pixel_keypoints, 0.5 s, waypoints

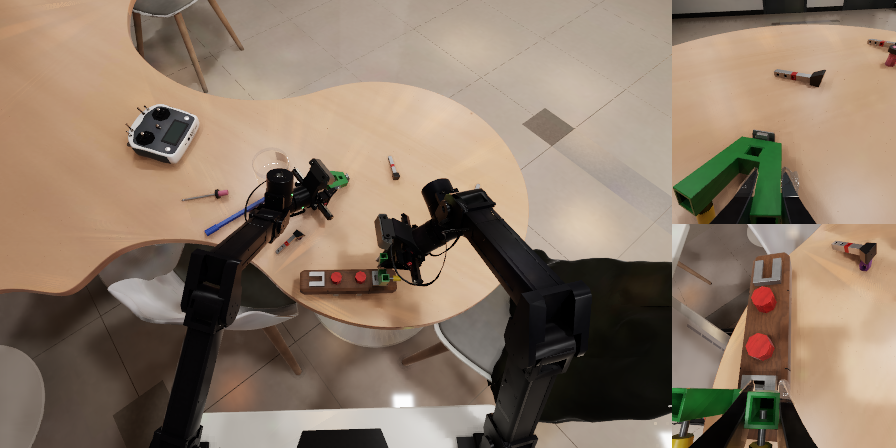R 104 83 828, -71 48 52, -1 -74 67, 16. L -5 -102 1017, 76 -33 56, 57 76 -32, 16. Camera 877, -1 -48 -88

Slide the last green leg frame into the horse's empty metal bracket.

R593518500548562506546551494 L463469379500464416495453410
